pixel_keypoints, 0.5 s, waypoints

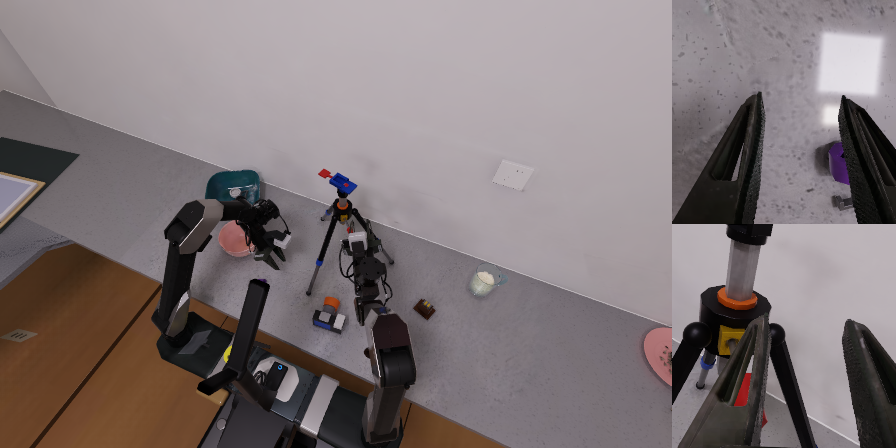R 67 2 999, -4 -88 48, 98 -13 -17, 34. L -191 128 1208, 46 75 48, -35 65 -68, 36. Camera 1152, 0 -59 -81

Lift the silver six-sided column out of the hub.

R494544520499482506519489494 L420505485448543486454525469
